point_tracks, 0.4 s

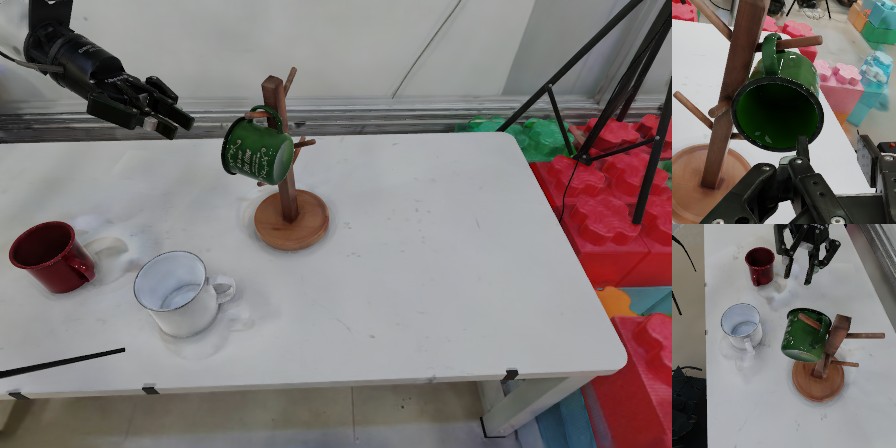R -226 -139 569, 85 52 6, -24 49 -84, 40. Camera 613, -1 -65 -76
0: (102.9, 80.1, 0.562)
1: (188.9, 120.5, 0.595)
2: (164.7, 132.3, 0.544)

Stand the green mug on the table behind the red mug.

0: (126.9, 92.1, 0.566)
1: (211.0, 131.4, 0.598)
2: (189.3, 144.2, 0.549)
